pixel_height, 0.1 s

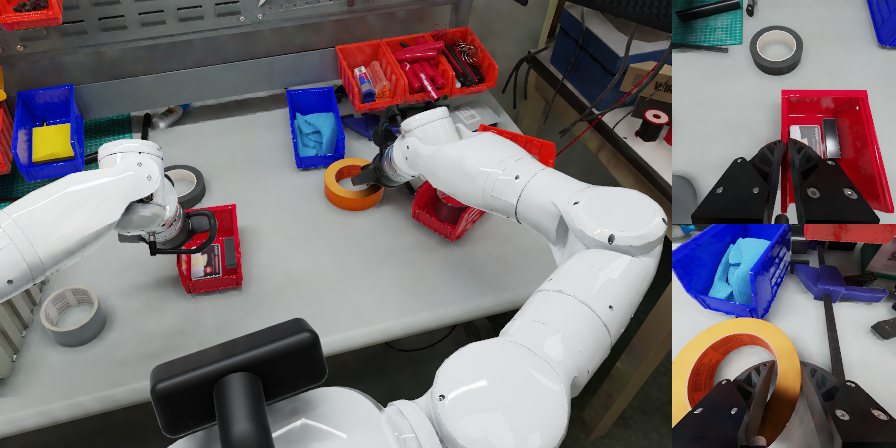R 77 809 875, -25 78 57, 92 0 40, 25. L -262 762 654, -7 89 45, 98 -1 17, 3. Camera 828, 0 74 68, 100 0 0

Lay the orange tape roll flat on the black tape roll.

R372167043501500501475 L181243065500500500497
